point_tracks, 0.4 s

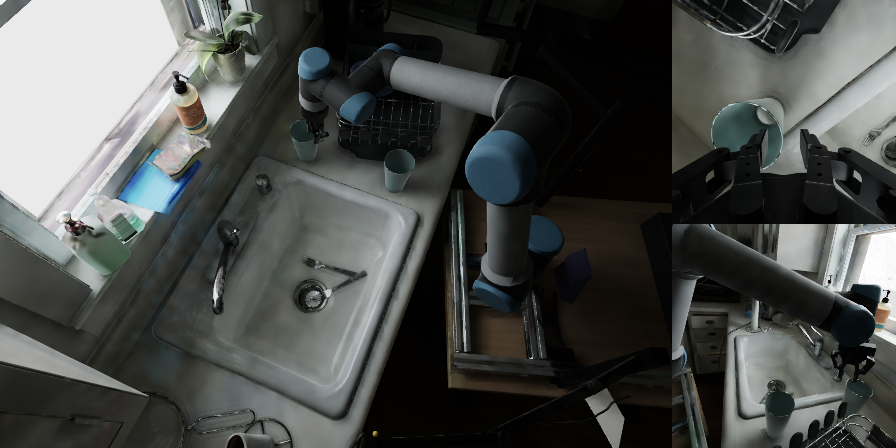R -62 -258 1227, -5 35 93, 43 85 -30, 32. Camera 1142, 0 -45 -89
0: (314.6, 108.0, 1.115)
1: (310.5, 126.2, 1.235)
2: (318.1, 140.7, 1.219)

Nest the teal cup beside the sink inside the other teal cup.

0: (312.3, 113.2, 1.136)
1: (308.5, 130.6, 1.256)
2: (316.0, 144.9, 1.241)
